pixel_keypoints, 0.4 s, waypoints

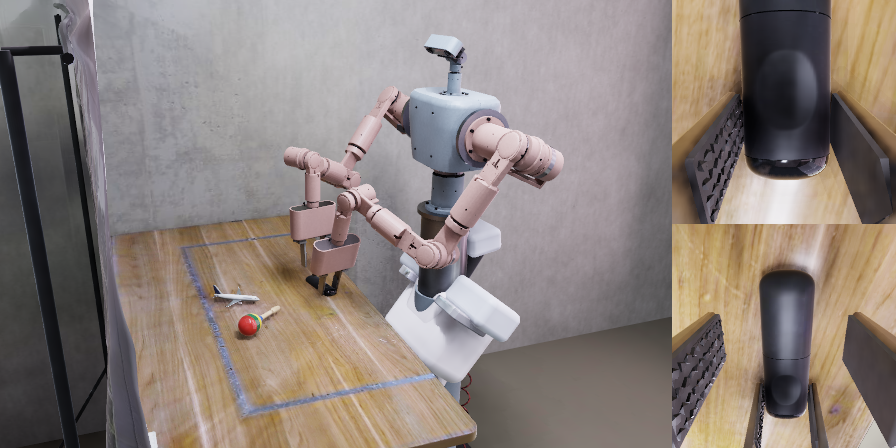R -73 115 1999, -1 94 34, 85 -18 50, 58. L -25 199 1951, -16 80 58, 85 -18 50, 41. Camera 873, 0 -94 -34

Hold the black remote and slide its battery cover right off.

R477502501466560499490551502 L498552501499594499486599502
